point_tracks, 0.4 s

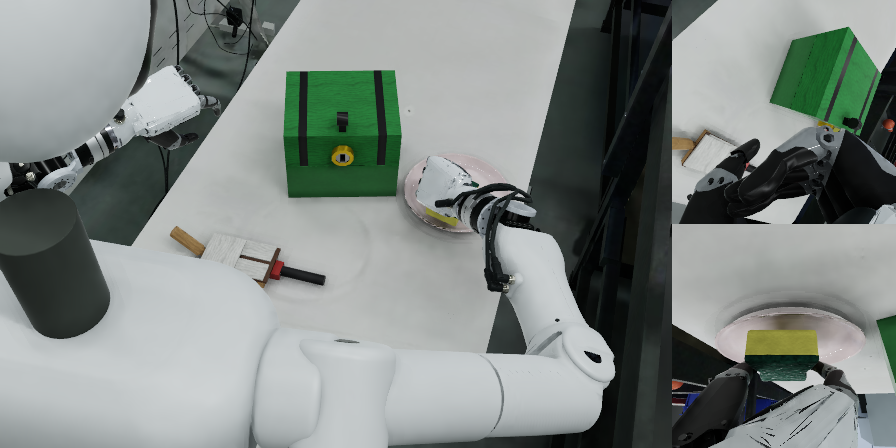R 197 -44 1194, 38 -1 92, -84 -41 34, 39, tips 9 99 191, 8 166 201, -6 116 148, -24 121 145, -43 126 152. L -197 -150 1057, 51 24 82, 71 -66 -25, 41, tips 36 98 188, 39 169 198, 43 120 148, 60 122 142, 74 130 132. Camera 938, 0 -63 -77
0: (433.9, 195.7, 1.083)
1: (467.2, 204.9, 1.184)
2: (436.3, 191.1, 1.204)
3: (0.009, 0.099, 0.191)
4: (0.008, 0.166, 0.201)
5: (-0.006, 0.116, 0.148)
6: (-0.024, 0.121, 0.145)
7: (-0.043, 0.126, 0.152)
10: (146.7, 92.4, 0.958)
11: (218.8, 109.8, 1.049)
12: (191.8, 138.2, 1.064)
13: (0.036, 0.098, 0.188)
14: (0.039, 0.169, 0.198)
15: (0.043, 0.120, 0.148)
16: (0.060, 0.122, 0.142)
17: (0.074, 0.130, 0.132)

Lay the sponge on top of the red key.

0: (445.4, 182.2, 1.098)
1: (472.6, 188.4, 1.204)
2: (442.3, 177.8, 1.220)
10: (146.8, 92.5, 0.958)
11: (219.8, 109.0, 1.049)
12: (191.0, 139.3, 1.065)
13: (0.036, 0.099, 0.188)
